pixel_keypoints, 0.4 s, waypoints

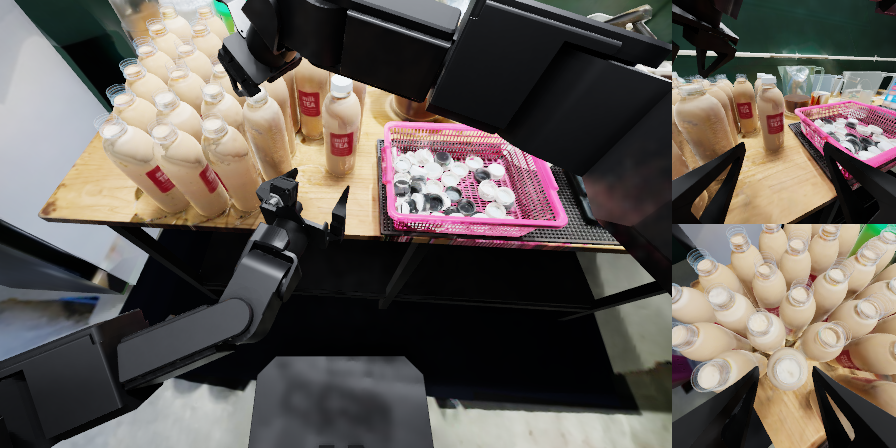R -139 -239 451, -50 6 87, 61 -68 40, 60. L -27 -65 440, 39 -80 46, 92 34 -19, 90. Base. Camera 508, 1 -50 -86

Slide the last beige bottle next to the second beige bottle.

R441232546401317534437282537 L448533501517458500453424500 B500500500
